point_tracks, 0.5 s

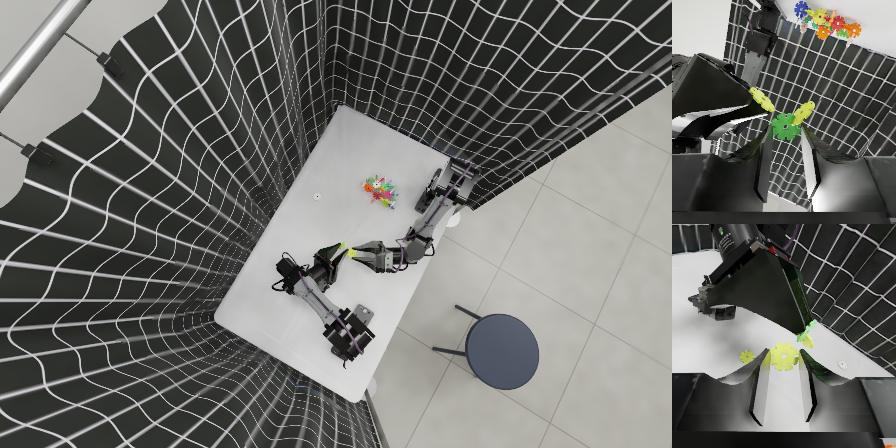R 66 100 1222, -100 2 -3, -1 -98 -18, 30. L 19 87 1216, 71 -47 53, -70 -56 44, 30. Camera 1385, 1 -21 -98
0: (391.5, 253.4, 1.225)
1: (355.8, 261.2, 1.226)
2: (355.8, 246.7, 1.218)
10: (315.1, 269.4, 1.152)
11: (336.4, 245.7, 1.227)
12: (347.0, 254.5, 1.205)

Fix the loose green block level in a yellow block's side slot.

0: (391.1, 253.6, 1.221)
1: (355.3, 257.1, 1.219)
2: (355.3, 251.2, 1.216)
10: (315.1, 269.4, 1.152)
11: (339.5, 248.3, 1.221)
12: (343.8, 251.8, 1.212)
